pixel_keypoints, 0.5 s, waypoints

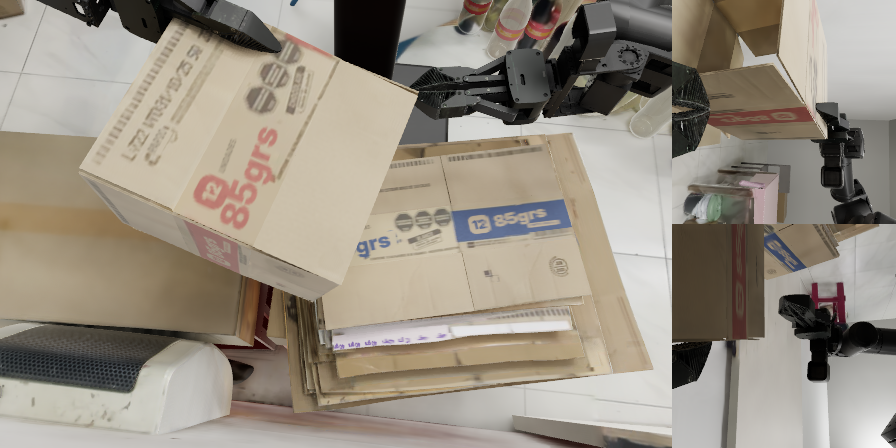R -73 -193 543, 92 37 10, 19 -24 -95, 2. L 101 -170 646, -100 5 7, -3 -95 31, 0. Camera 944, 0 -33 -95

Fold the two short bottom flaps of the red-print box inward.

R332174500434247496435234504 L647340468552337469553358468
